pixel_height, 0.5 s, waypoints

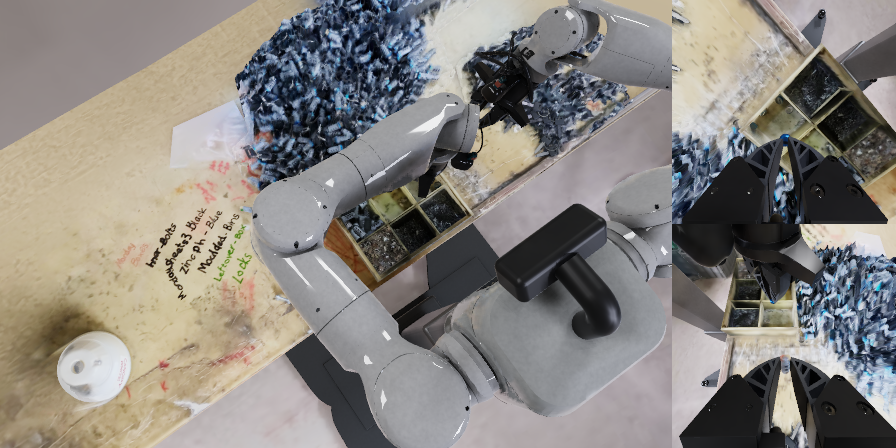R 276 1043 447, -44 85 -30, -56 0 83, 10. L 169 1088 349, 0 100 0, -18 0 -98, 14. Camera 1176, -1 98 22, 100 1 0

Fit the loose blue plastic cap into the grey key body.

R475121133500500500490 L409125110547532513486
